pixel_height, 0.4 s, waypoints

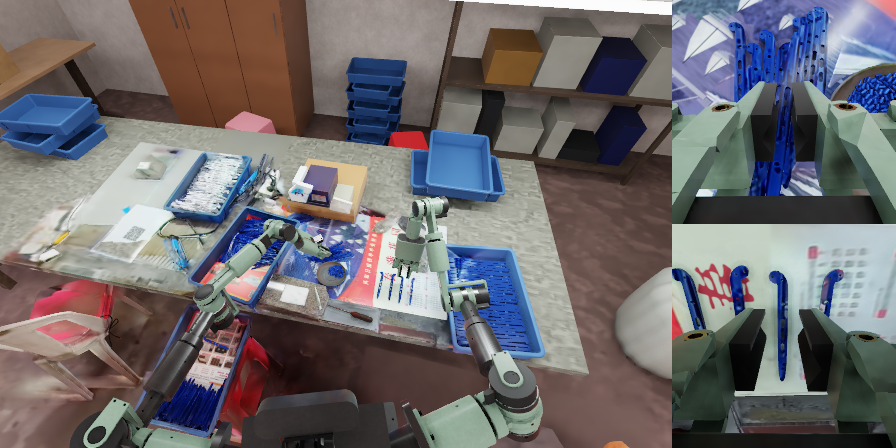R 234 1120 710, -3 99 -10, 97 0 -25, 21. L -70 1134 832, 53 81 27, 42 3 -91, 9. Camera 1181, -2 76 66, 100 3 0

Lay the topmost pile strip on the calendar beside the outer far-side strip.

R393273071505517507501 L330256070507491503491
